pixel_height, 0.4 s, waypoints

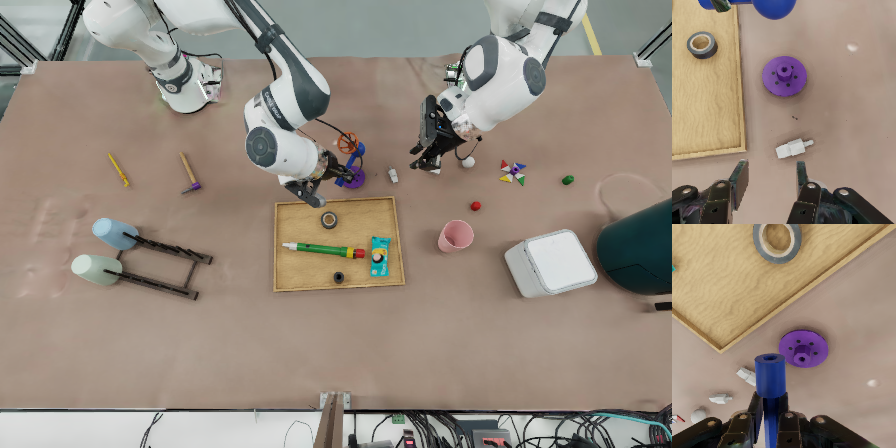R 11 774 438, 44 83 33, -78 18 60, 14. L 208 778 478, -43 90 4, 7 -1 100, 40. Camera 933, -2 94 34, 100 2 0

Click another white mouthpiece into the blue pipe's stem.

R345164171497481480486 L435157123497524493499
